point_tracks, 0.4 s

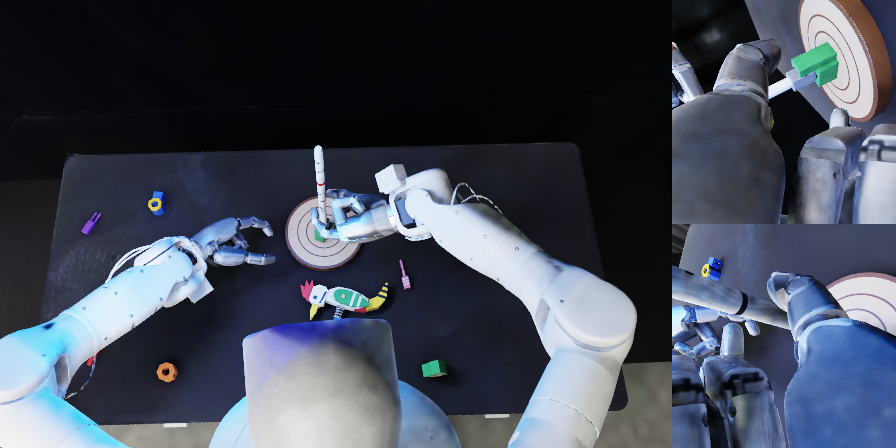R -24 -41 1140, -72 -50 47, 66 -70 26, 34, tips -49 -72 202, -46 -116 201, -26 -75 100, -5 -78 94, 13 -85 83. L -140 50 1209, 84 30 46, -16 -66 73, 60, tips -50 63 199, -51 134 200, -25 76 99, -4 79 94, 15 84 84. Camera 1231, -1 -36 -93
0: (370.7, 234.6, 1.083)
1: (313.9, 212.3, 1.133)
2: (332.9, 192.5, 1.147)
3: (-0.049, -0.072, 0.202)
4: (-0.046, -0.116, 0.201)
5: (-0.026, -0.075, 0.100)
6: (-0.005, -0.078, 0.094)
7: (0.013, -0.085, 0.083)
10: (211.5, 231.2, 1.154)
11: (265.4, 235.3, 1.238)
12: (268.4, 262.7, 1.180)
13: (-0.050, 0.063, 0.199)
14: (-0.051, 0.134, 0.200)
15: (-0.025, 0.076, 0.099)
16: (-0.004, 0.079, 0.094)
17: (0.015, 0.084, 0.084)

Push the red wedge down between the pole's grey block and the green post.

0: (372.1, 235.5, 1.082)
1: (314.9, 213.4, 1.131)
2: (334.6, 192.8, 1.146)
10: (201.0, 239.1, 1.146)
11: (254.7, 241.1, 1.233)
12: (259.2, 268.8, 1.176)
